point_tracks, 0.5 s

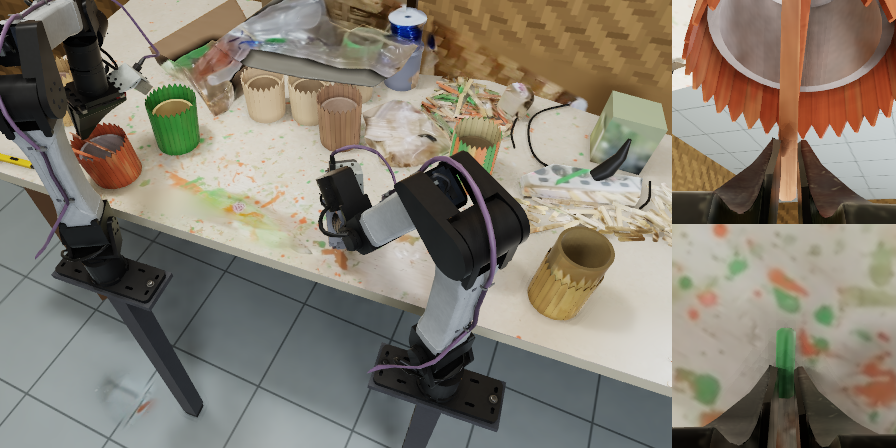R 13 18 1045, -12 -13 98, 99 -13 11, 8. L -500 -185 1054, -13 64 76, 68 61 -40, 9. Camera 852, 0 -62 -79
0: (352.2, 243.4, 0.927)
1: (335.8, 234.0, 1.044)
2: (349.9, 232.2, 1.047)
10: (69.9, 80.1, 0.963)
11: (88.6, 134.8, 1.049)
12: (81.5, 127.0, 1.060)

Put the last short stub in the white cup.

0: (353.1, 239.5, 0.916)
1: (336.9, 227.7, 1.031)
2: (347.0, 226.5, 1.034)
10: (74.7, 85.8, 0.982)
11: (93.4, 143.9, 1.056)
12: (83.2, 133.1, 1.076)
